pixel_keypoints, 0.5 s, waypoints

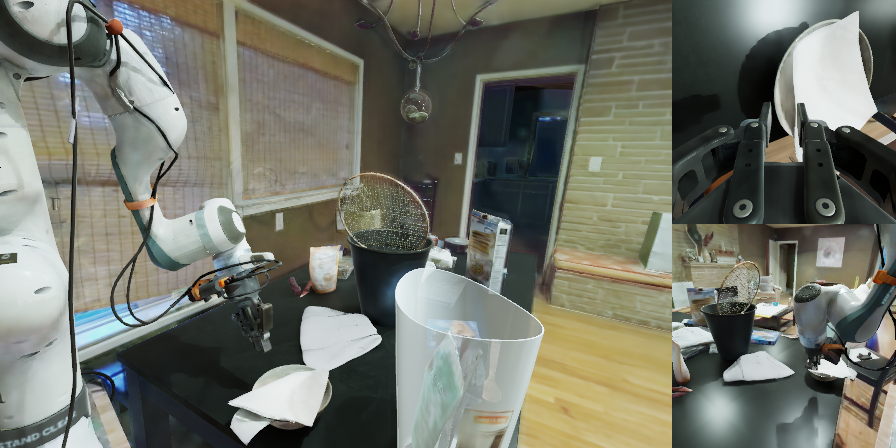R -166 276 738, 35 93 -9, 70 -32 -63, 25. Camera 547, 2 -98 -21

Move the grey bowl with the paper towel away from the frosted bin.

R411620508422697510434695503
